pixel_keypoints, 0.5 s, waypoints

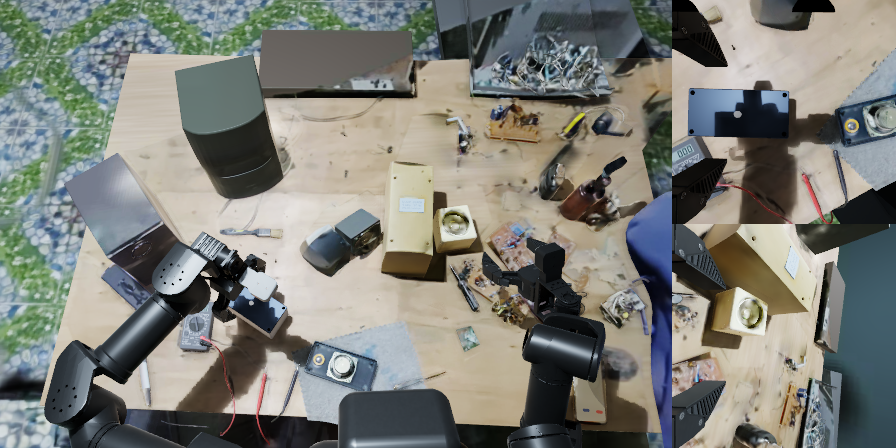R 399 52 1183, -25 -48 84, 95 -29 12, 108. L -216 176 1196, 7 41 91, -53 79 -31, 108. Camera 1282, -2 -40 -92

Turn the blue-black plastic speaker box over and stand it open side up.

L406598552402650548433589547
